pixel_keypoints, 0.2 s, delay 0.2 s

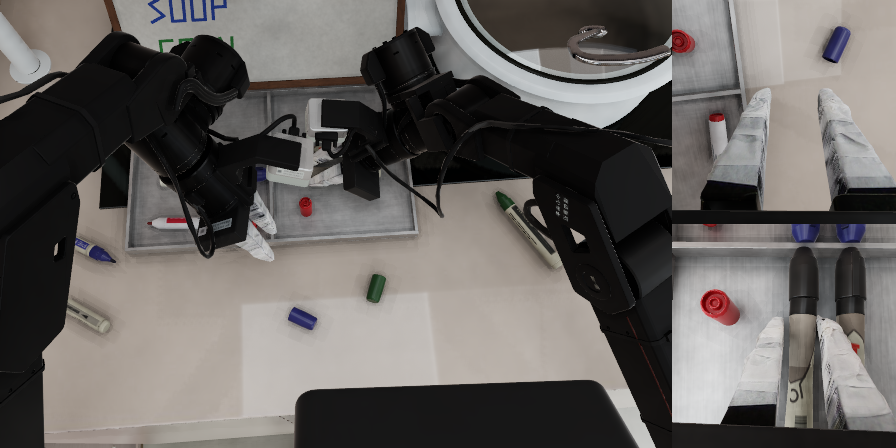R -27 -67 726, -75 25 61, -3 -94 35, 24. L -75 15 623, 44 53 72, -1 81 -59, 30. Camera 684, 0 -35 -94

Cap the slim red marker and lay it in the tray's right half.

R558359466478431470478389469 L354421479407555495418490493
